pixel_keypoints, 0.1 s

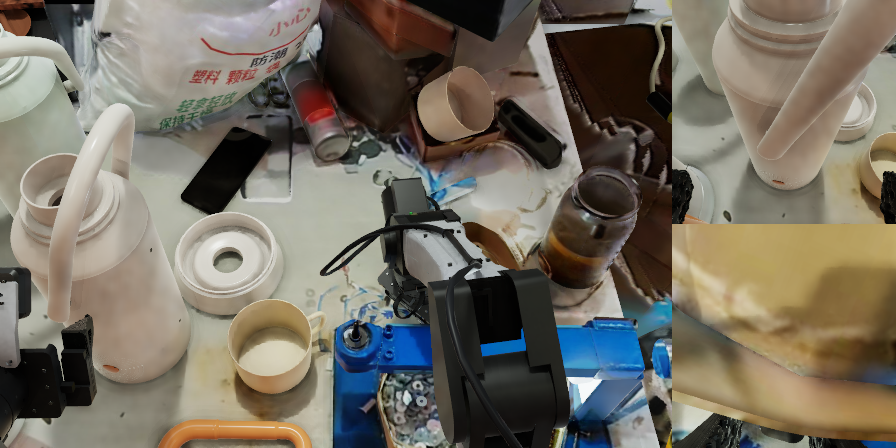R 127 117 982, 18 40 90, 72 57 -40, 34. L -281 98 638, -2 -39 92, 100 -1 2, 94. Camera 886, 0 -57 -82

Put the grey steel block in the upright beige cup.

R582580502575607500601638502 L146780500
